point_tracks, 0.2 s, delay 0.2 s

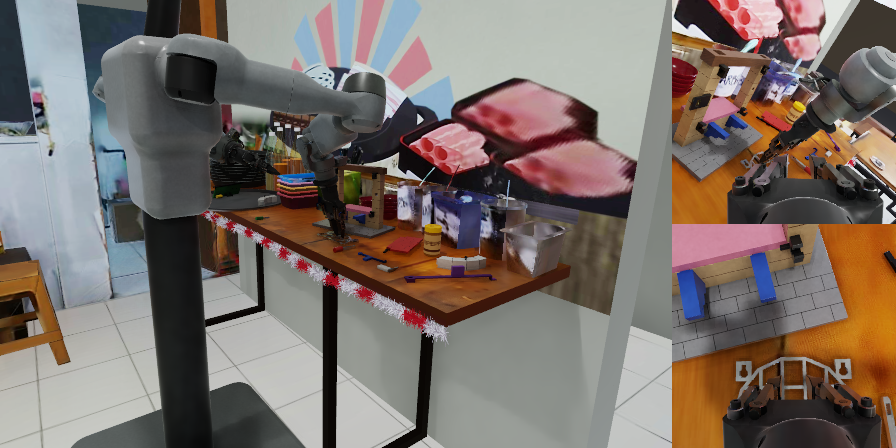R 11 32 1407, 21 89 40, 61 20 -77, 30. L -196 -170 1448, 84 40 -36, -26 -28 -92, 26. Camera 399, 1 -97 -25
0: (331.5, 199.2, 1.360)
1: (334.8, 232.3, 1.426)
2: (344.4, 235.7, 1.388)
10: (247.4, 159.1, 1.492)
11: (273.0, 168.9, 1.427)
12: (278.5, 174.5, 1.470)

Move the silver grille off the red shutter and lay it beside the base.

0: (331.5, 199.8, 1.360)
1: (333.5, 232.5, 1.431)
2: (345.2, 236.7, 1.384)
10: (247.3, 159.1, 1.492)
11: (272.9, 168.9, 1.427)
12: (278.5, 174.5, 1.470)
